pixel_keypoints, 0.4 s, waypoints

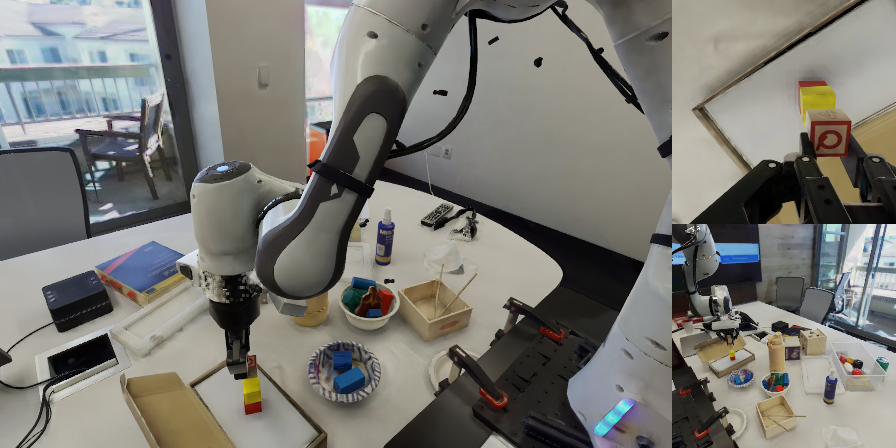R -158 236 602, -5 88 48, 21 48 -85, 26. Camera 648, 2 -88 -47

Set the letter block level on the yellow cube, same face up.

R394635506401709485402723522
